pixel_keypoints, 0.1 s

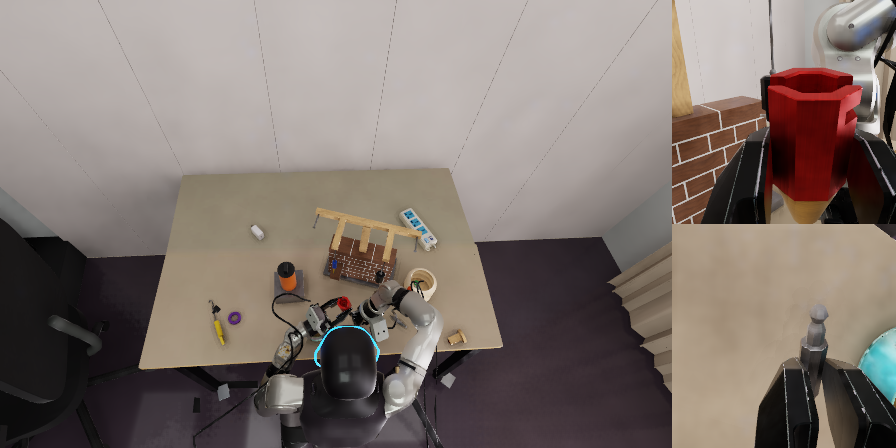R 71 322 1149, -35 61 71, -83 14 -54, 12. L 27 233 1024, 84 -53 9, 51 74 -44, 34. Camera 1189, 3 -56 -83

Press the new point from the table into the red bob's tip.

R540622501525649490520650496 L475655498512625503509616489
